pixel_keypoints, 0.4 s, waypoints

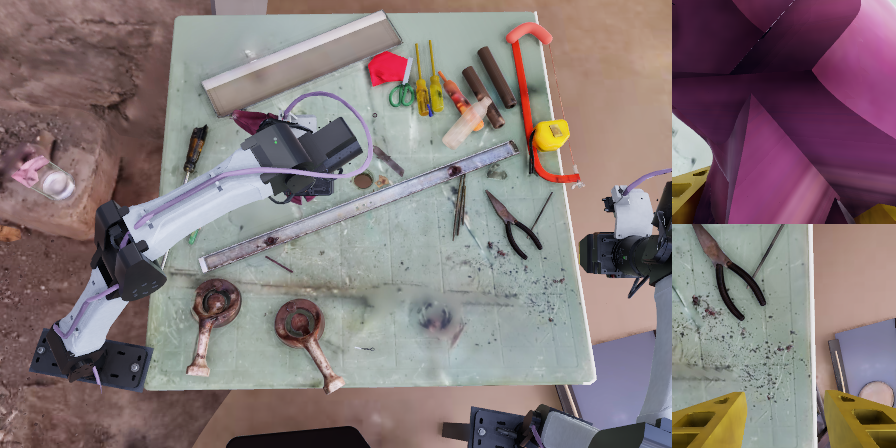R 432 45 896, 0 -1 100, 100 -1 0, 40. L -62 -84 976, -2 -7 100, 100 -1 2, 59. Camera 1051, 0 -32 -95

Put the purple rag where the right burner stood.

R807549500746542500786542500 L495549429522542431498526440
